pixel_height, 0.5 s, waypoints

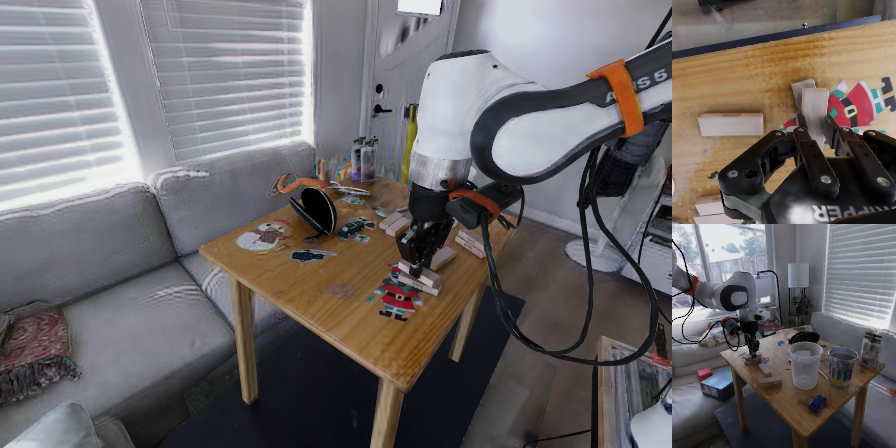R 161 366 477, 0 100 0, -75 0 -67, 24. Camera 404, 1 50 86, 100 -2 0

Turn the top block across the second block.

R422267042500613500476
